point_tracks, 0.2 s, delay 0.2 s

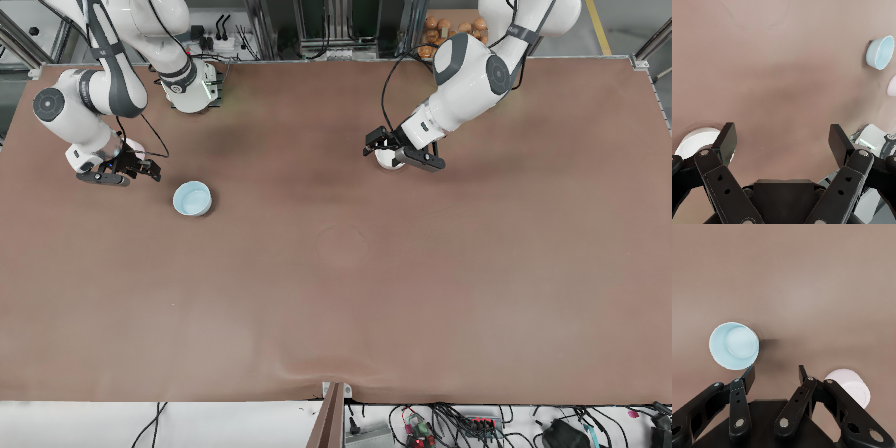R -577 -145 1026, 3 30 95, -99 -10 6, 71. L 110 -173 886, -51 27 82, -86 -20 -47, 88. Camera 1036, -3 -33 -94
0: (121.3, 157.1, 0.911)
1: (160.6, 177.7, 1.023)
2: (132.1, 175.0, 1.029)
10: (409.5, 136.2, 0.788)
11: (361.2, 152.0, 0.860)
12: (393.9, 163.9, 0.911)

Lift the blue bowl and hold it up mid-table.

0: (127.4, 168.1, 0.924)
1: (170.9, 186.0, 1.024)
2: (145.5, 187.7, 1.044)
10: (409.6, 136.1, 0.788)
11: (361.2, 151.9, 0.860)
12: (394.0, 163.8, 0.911)
